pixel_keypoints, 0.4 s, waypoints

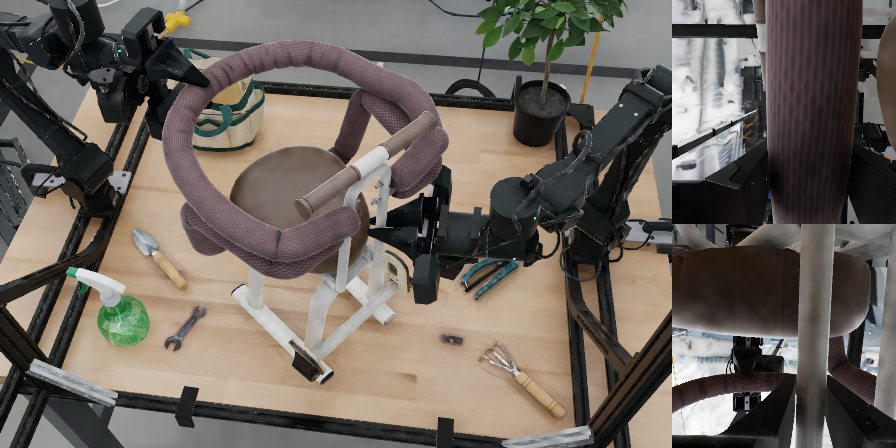R 54 4 904, -97 -8 24, -20 81 -55, 13. L -174 -173 901, 92 32 -23, -1 60 80, 33. Camera 1055, -3 -60 -80

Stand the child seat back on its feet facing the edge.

R599566451514517461507535470 L360199559421261530421244559
